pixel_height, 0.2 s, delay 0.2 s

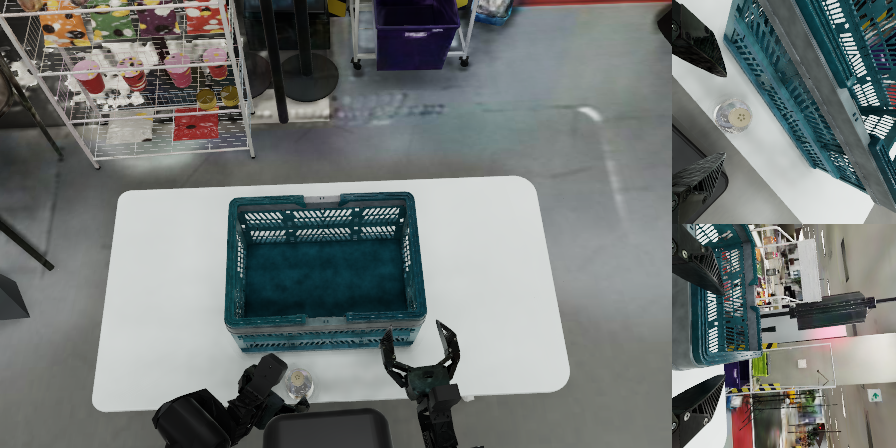R 151 1178 371, -15 2 99, 99 9 14, 94. L -114 1317 261, 33 82 47, 81 0 -58, 90. Camera 1473, -1 90 44, 100 1 0

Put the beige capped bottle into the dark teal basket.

L298378128500500500471
